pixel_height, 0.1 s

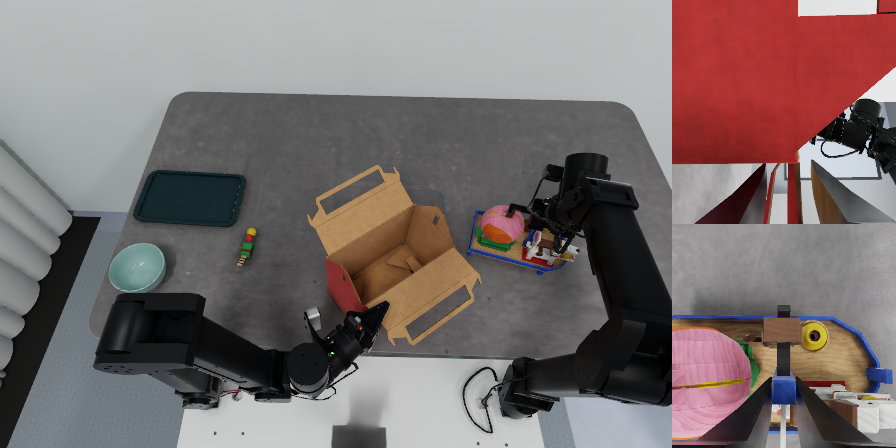R 423 719 448, 15 90 42, 95 -1 -32, 12. L 80 710 258, 73 3 68, 2 -100 1, 24. Camera 872, -1 85 53, 100 1 0

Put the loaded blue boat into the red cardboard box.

R543223152500500500488 L383310165500500497502
